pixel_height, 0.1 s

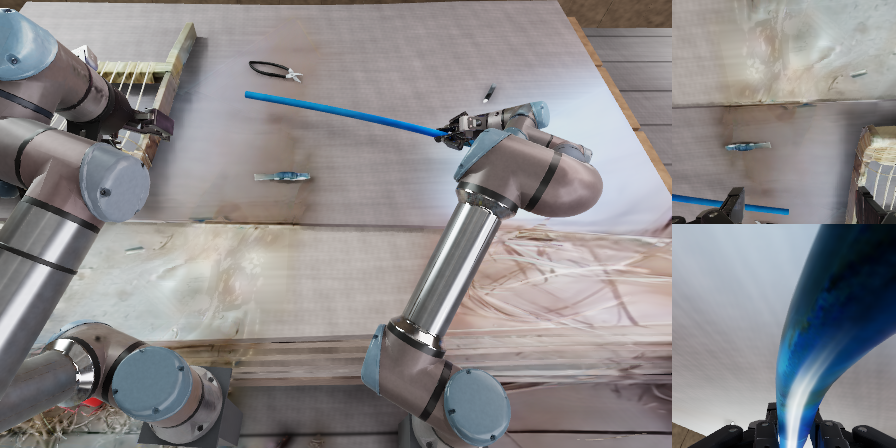R 358 946 969, -72 60 35, -30 19 -94, 26. L -336 537 539, 3 88 47, -100 0 6, 88. Camera 1063, 2 84 55, 100 -2 0

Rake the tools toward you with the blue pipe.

R419122119501528502474
